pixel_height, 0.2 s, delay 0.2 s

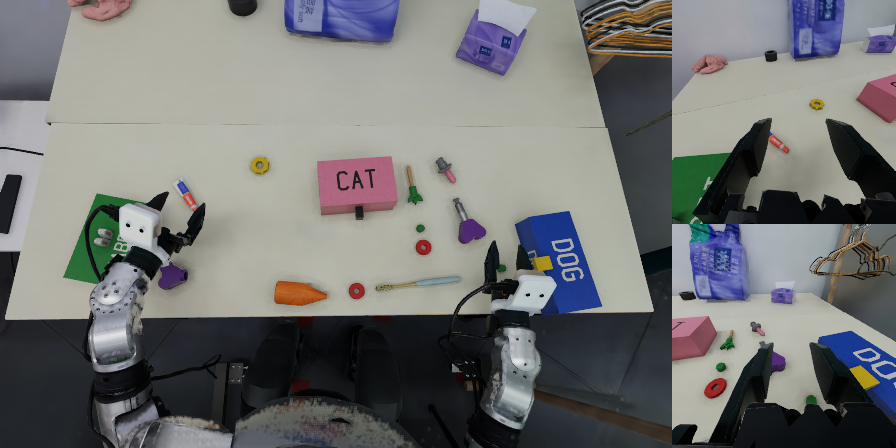R 309 597 127, 14 18 97, 99 -1 -14, 40. L -235 581 197, 29 32 90, 95 2 -31, 60. Camera 691, 3 96 27, 100 -3 0

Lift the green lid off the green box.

R507250095500500500499 L147216109489494502489
